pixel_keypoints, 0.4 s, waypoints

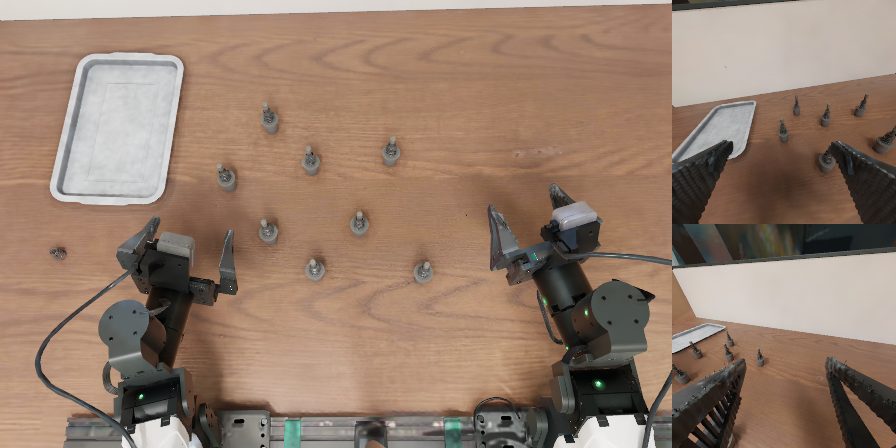R 241 -25 718, -29 -87 39, 96 -29 7, 84. L -203 13 785, 15 -86 48, 98 18 2, 96. Camera 895, -3 -33 -94

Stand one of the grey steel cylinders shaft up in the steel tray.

R682477529585427499622365516 L322580557390494553333465565
